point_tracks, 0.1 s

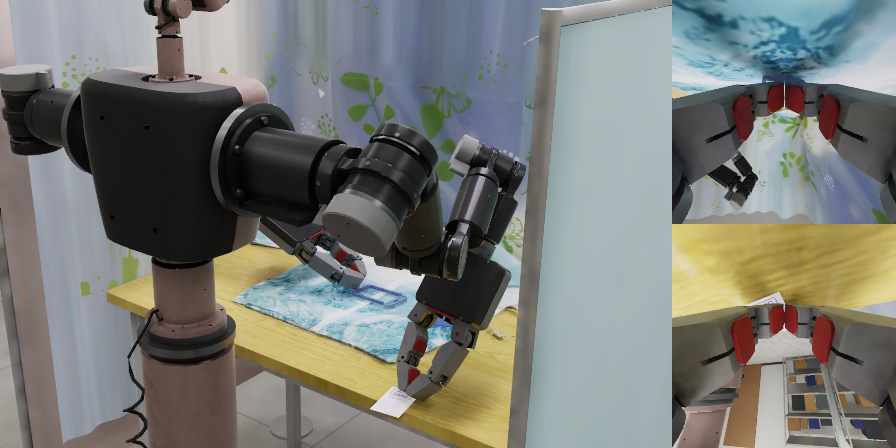R 126 290 1422, -45 89 -9, 59 22 -78, 10. L 59 129 1846, 76 61 -22, 47 -28 84, 3. Camera 752, 0 -95 -33
0: (440.5, 331.1, 1.433)
1: (404.0, 391.4, 1.434)
2: (415.7, 398.1, 1.410)
10: (321.4, 249.2, 1.873)
11: (364.9, 280.7, 1.856)
12: (360.2, 284.3, 1.837)

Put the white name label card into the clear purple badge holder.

0: (438.9, 331.7, 1.430)
1: (402.3, 392.1, 1.432)
2: (414.1, 398.9, 1.408)
10: (321.4, 249.1, 1.873)
11: (364.9, 280.6, 1.856)
12: (360.3, 284.2, 1.837)
